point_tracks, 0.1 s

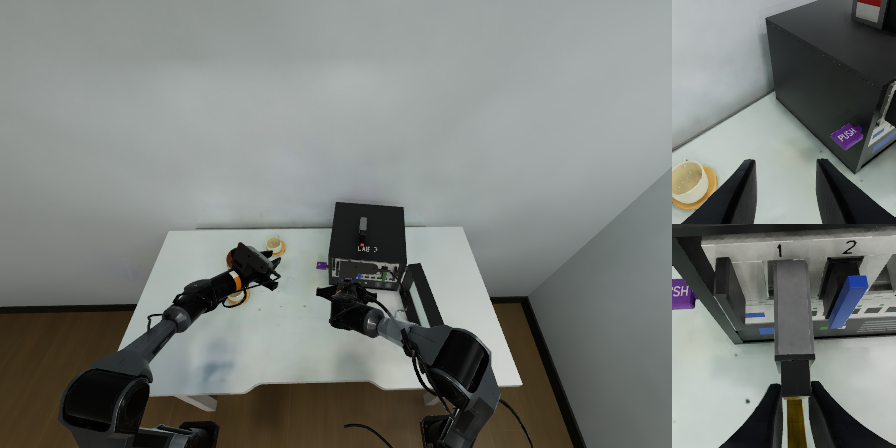R 34 191 878, 7 0 100, 99 8 -7, 14. L -180 97 843, 56 -31 77, 78 52 -36, 29. Camera 945, 1 -64 -77
0: (345.8, 298.4, 0.759)
1: (341.8, 287.7, 0.880)
2: (353.1, 288.9, 0.877)
10: (238.6, 276.8, 0.751)
11: (279.0, 262.9, 0.835)
12: (266.9, 253.3, 0.852)

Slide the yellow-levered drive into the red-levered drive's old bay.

0: (345.2, 295.2, 0.766)
1: (343.0, 285.3, 0.887)
2: (349.6, 285.9, 0.886)
10: (238.6, 276.8, 0.751)
11: (279.1, 263.1, 0.835)
12: (266.7, 253.2, 0.853)
